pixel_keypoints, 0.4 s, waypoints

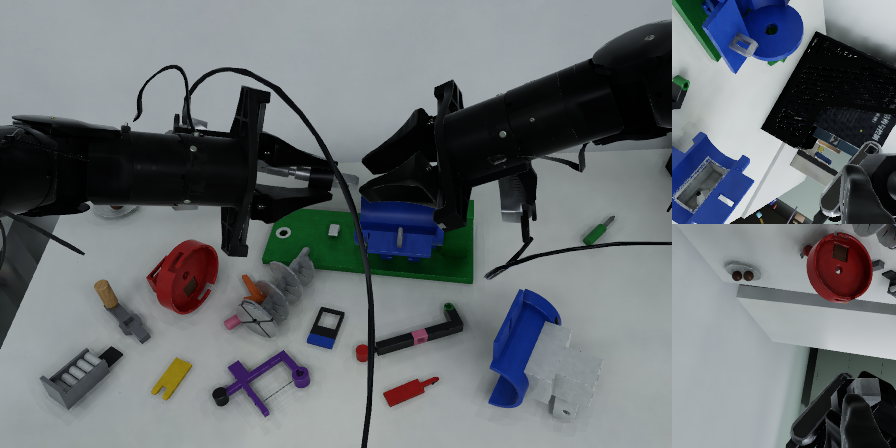R 38 -42 504, -81 25 53, -11 83 -55, 25. L -16 -42 514, 84 2 54, 18 -95 -25, 22. Camera 547, -5 -69 -72

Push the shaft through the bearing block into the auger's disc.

R644372527524403527519465525 L355418499484415505480447494
